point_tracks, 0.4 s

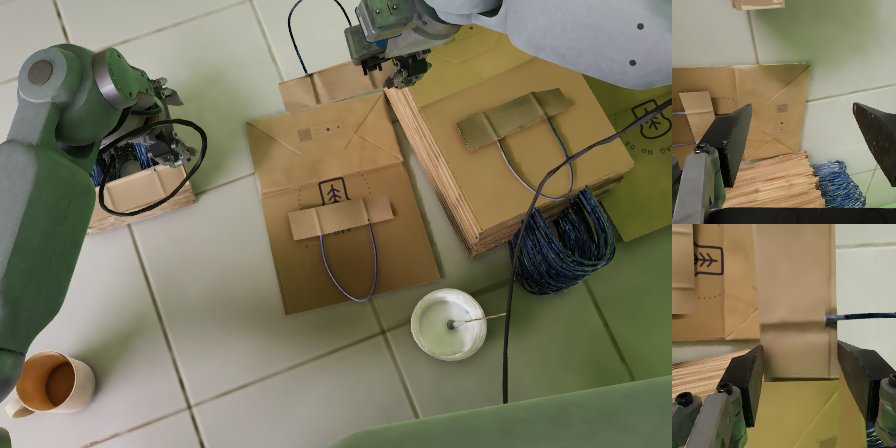R 62 -211 1076, -23 14 96, -32 -95 6, 47. L -200 -128 1065, 20 -1 98, -29 -95 5, 66. Camera 1201, 0 -26 -96
0: (409.6, 35.3, 0.960)
1: (389.7, 91.1, 1.074)
2: (373.6, 44.6, 1.078)
10: (147.9, 116.9, 0.947)
11: (177.1, 97.4, 1.067)
12: (195.5, 158.9, 1.063)

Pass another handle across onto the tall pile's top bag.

0: (457.5, 26.2, 0.960)
1: (433.6, 80.3, 1.073)
2: (419.1, 43.6, 1.078)
10: (109.4, 143.0, 0.966)
11: (140.9, 120.7, 1.086)
12: (160.4, 181.0, 1.081)
